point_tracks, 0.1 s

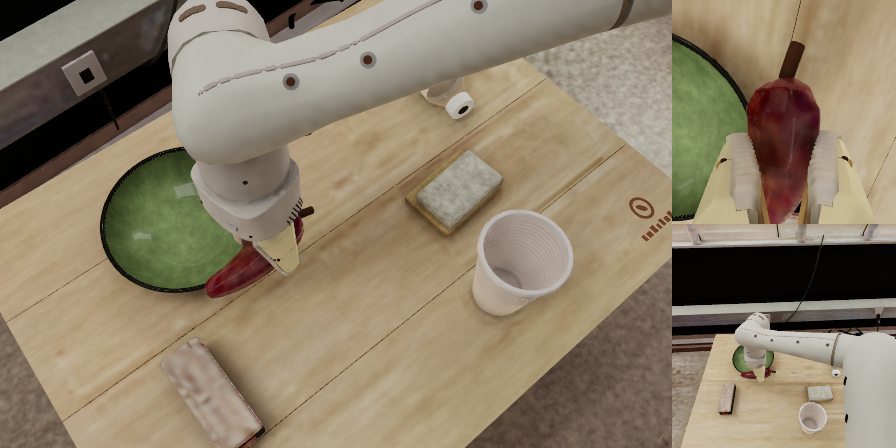R -80 29 667, -1 46 89, 79 55 -28, 47. Camera 704, 1 -46 -89
0: (251.7, 196.3, 0.560)
1: (242.3, 233.3, 0.676)
2: (287.3, 266.9, 0.658)

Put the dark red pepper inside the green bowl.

0: (198.7, 162.5, 0.565)
1: (214.3, 214.0, 0.675)
2: (225.3, 228.2, 0.667)
